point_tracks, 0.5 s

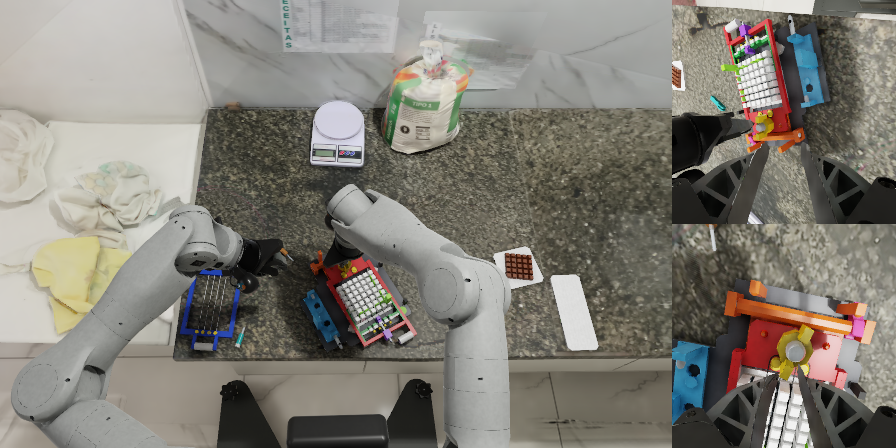R 24 89 1253, -7 43 90, 75 -57 33, 21. L -119 97 1106, 52 28 81, -82 44 37, 30. Camera 1236, 2 -47 -88
0: (350.1, 240.5, 1.145)
1: (339.3, 265.4, 1.246)
2: (351.9, 255.3, 1.260)
10: (244.0, 256.5, 1.009)
11: (272.0, 273.7, 1.116)
12: (290.1, 264.1, 1.097)

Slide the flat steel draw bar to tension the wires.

0: (371.4, 268.1, 1.102)
1: (357.1, 287.2, 1.207)
2: (370.0, 278.2, 1.218)
10: (244.1, 256.5, 1.009)
11: (272.0, 273.8, 1.116)
12: (290.3, 264.1, 1.097)
